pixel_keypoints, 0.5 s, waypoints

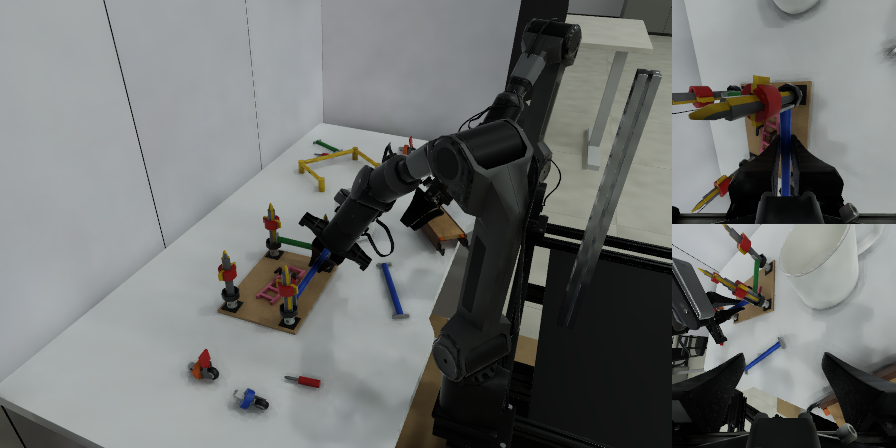R 154 -6 1036, -67 73 13, 28 9 96, 99. L -32 72 956, -44 60 67, 81 59 1, 12. Camera 643, 0 -84 -55

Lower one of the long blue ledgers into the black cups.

R616431500571492497579500503 L509504507485564506476555506
